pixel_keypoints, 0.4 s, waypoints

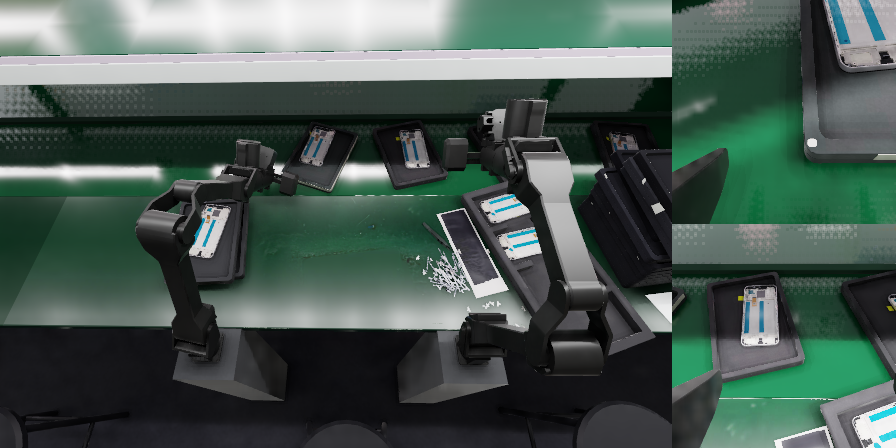R 308 -158 735, 4 -34 94, 100 0 -4, 86. L -178 -152 1022, 26 -29 92, 93 32 -16, 86. Camera 838, -3 -51 -86

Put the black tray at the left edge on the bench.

L424424505452424511434415504
